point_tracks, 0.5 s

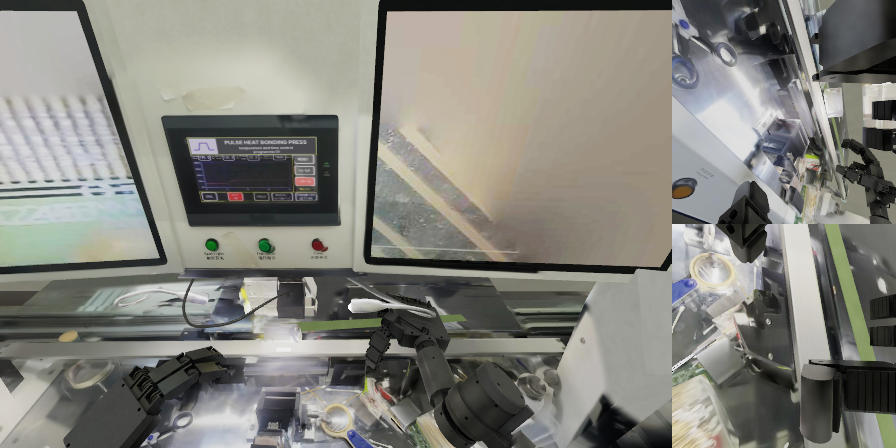R 117 271 739, -42 74 52, -51 29 -81, 124, tips -61 -28 152, -103 -169 146, -78 -190 142, -6 -90 64. L -246 336 548, 53 60 60, 19 -77 60, 121, tips -61 50 146, -89 183 129, -71 215 121, -11 105 32. Base. Camera 743, 0 -87 -50
0: (415.1, 310.1, 0.677)
1: (397.5, 324.5, 0.798)
2: (373.8, 361.1, 0.681)
3: (-0.061, -0.028, 0.152)
4: (-0.103, -0.169, 0.146)
5: (-0.078, -0.190, 0.142)
6: (-0.006, -0.090, 0.064)
10: (128.1, 401.9, 0.475)
11: (210.2, 376.7, 0.590)
12: (171.9, 471.6, 0.505)
13: (-0.061, 0.050, 0.146)
14: (-0.089, 0.183, 0.129)
15: (-0.071, 0.215, 0.121)
16: (-0.011, 0.105, 0.032)
base: (0.000, 0.000, 0.000)

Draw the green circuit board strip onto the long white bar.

0: (414.8, 311.8, 0.679)
1: (397.3, 325.8, 0.800)
2: (373.7, 362.6, 0.683)
3: (-0.060, -0.028, 0.152)
4: (-0.103, -0.170, 0.146)
5: (-0.079, -0.190, 0.142)
10: (128.2, 401.6, 0.475)
11: (210.5, 375.7, 0.591)
12: (171.5, 472.4, 0.504)
14: (-0.090, 0.184, 0.128)
base: (0.000, 0.000, -0.001)
